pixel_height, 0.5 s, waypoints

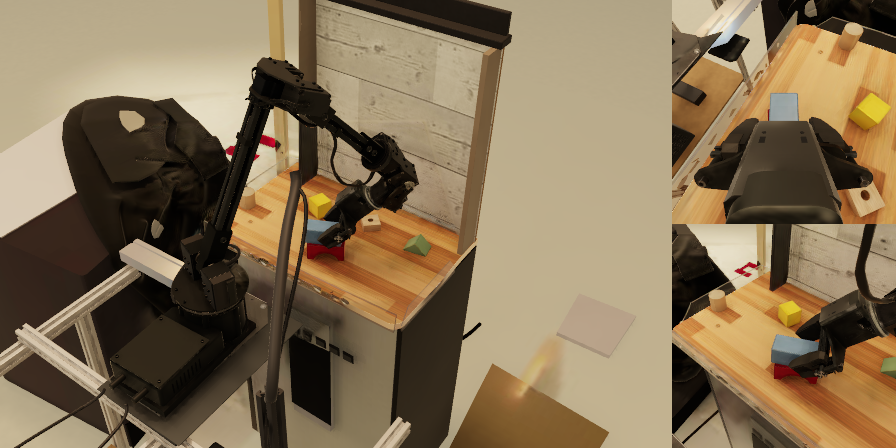R -10 744 920, -68 72 12, 17 0 98, 47. Camera 798, 0 62 78, 100 0 0

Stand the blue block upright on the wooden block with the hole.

R330231051500502502497
